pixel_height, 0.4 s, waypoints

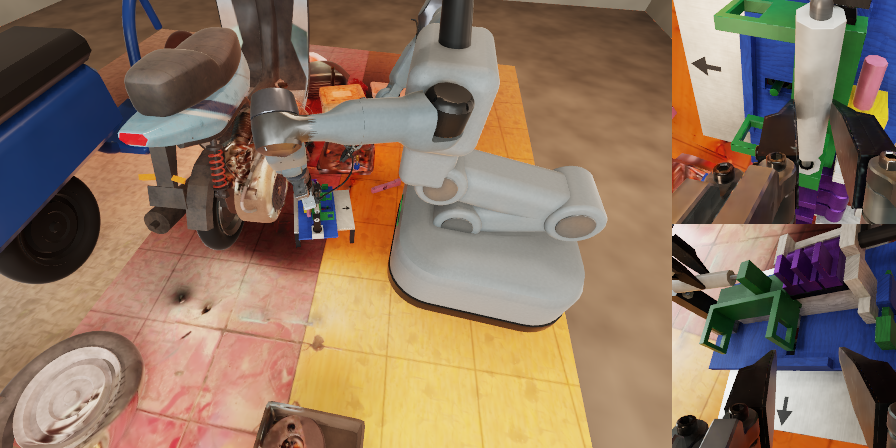R 28 869 1081, -60 56 -58, -29 52 80, 33. L -76 912 877, 21 93 31, -95 27 -15, 17. Camera 1126, 0 76 65, 100 0 0

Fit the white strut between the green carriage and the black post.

R343159257500500500501 L316201212502500500483
